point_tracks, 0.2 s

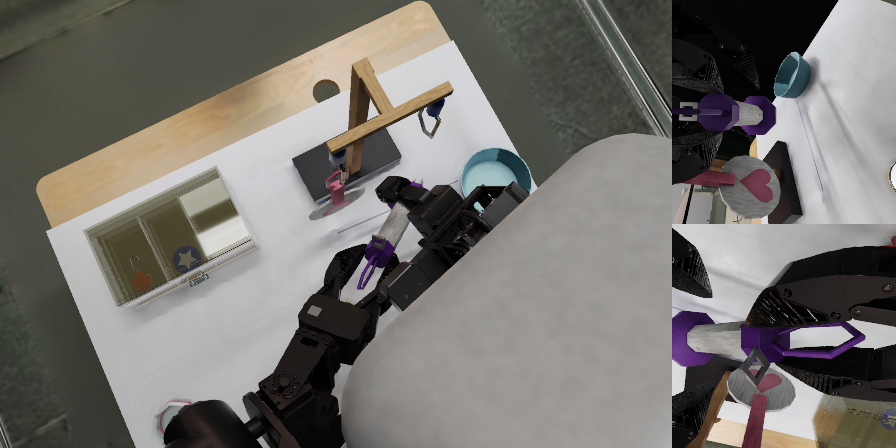R 94 -6 873, -30 -4 95, -65 -72 -23, 83. L 57 43 825, 43 -62 65, -90 -29 32, 37. Camera 1023, 0 -18 -98
0: (439.6, 222.5, 0.759)
1: (423.1, 245.1, 0.885)
2: (378.5, 193.5, 0.861)
10: (340.4, 318.6, 0.747)
11: (359.0, 249.0, 0.834)
12: (397.2, 261.6, 0.816)

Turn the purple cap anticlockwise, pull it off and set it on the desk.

0: (439.7, 222.3, 0.759)
1: (424.2, 246.1, 0.886)
2: (377.5, 192.0, 0.860)
10: (340.4, 318.6, 0.747)
11: (371.1, 253.0, 0.828)
12: (384.6, 257.4, 0.822)
